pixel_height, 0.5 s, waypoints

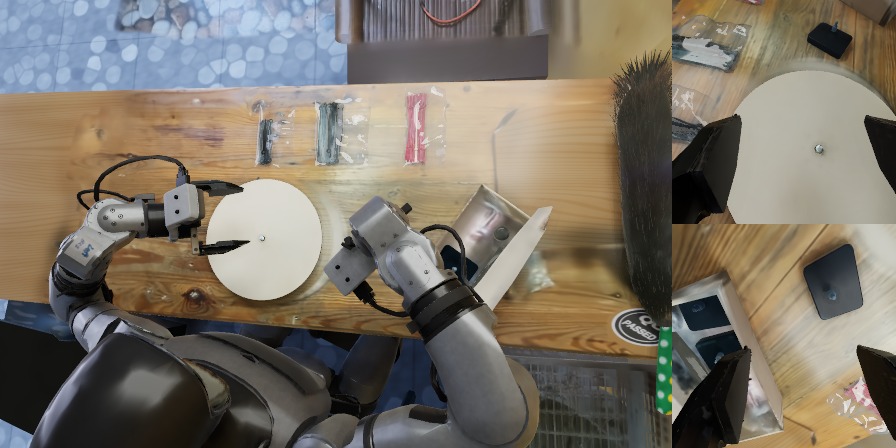R -34 616 51, 1 100 0, -64 1 77, 69. L -266 605 97, 80 58 12, 18 -4 -98, 79. Camera 708, -18 97 13, 98 19 0

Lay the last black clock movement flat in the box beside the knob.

R377240087499473502501 L221213117503486500501
